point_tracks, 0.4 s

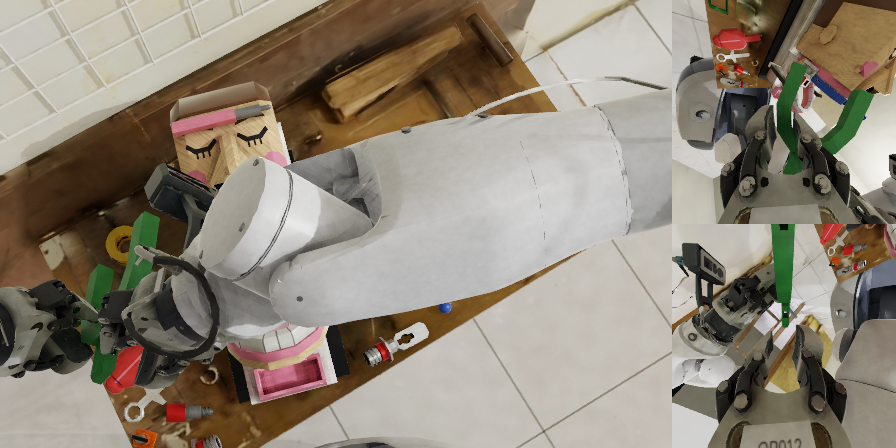R -172 103 732, -60 36 72, 79 40 46, 26. L -233 92 830, 45 2 90, 54 -80 -25, 22. Camera 1114, 0 -26 -97
0: (196.6, 306.3, 0.646)
1: (99.5, 339.5, 0.722)
2: (150.6, 358.8, 0.743)
10: (-18.4, 335.4, 0.723)
11: (95.8, 305.6, 0.825)
12: (74.4, 341.1, 0.835)

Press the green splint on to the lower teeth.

0: (196.2, 306.6, 0.646)
1: (99.5, 340.1, 0.721)
2: (150.0, 359.1, 0.742)
10: (-21.2, 331.8, 0.716)
11: (89.9, 309.8, 0.820)
12: (76.9, 331.8, 0.827)
